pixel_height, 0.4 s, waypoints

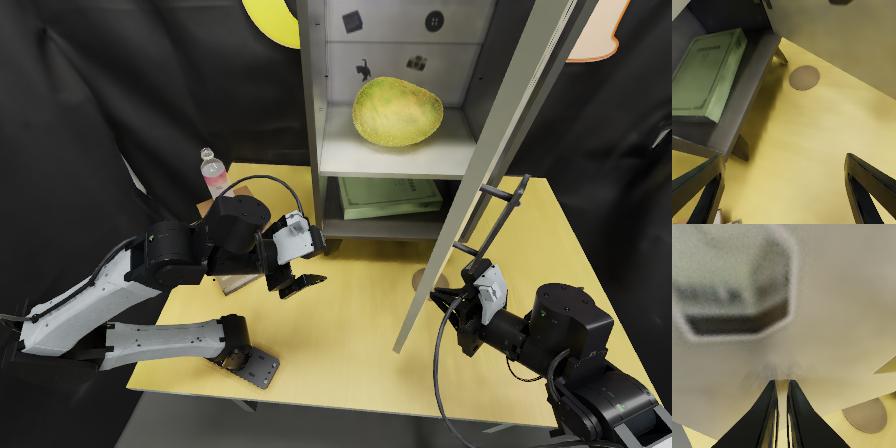R 174 487 243, -61 38 70, 75 1 66, 10. L -44 482 320, 73 58 38, 28 26 -93, 84. Camera 781, 0 77 64, 100 0 0

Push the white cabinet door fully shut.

R412268303504516503501 L309270283486500498499
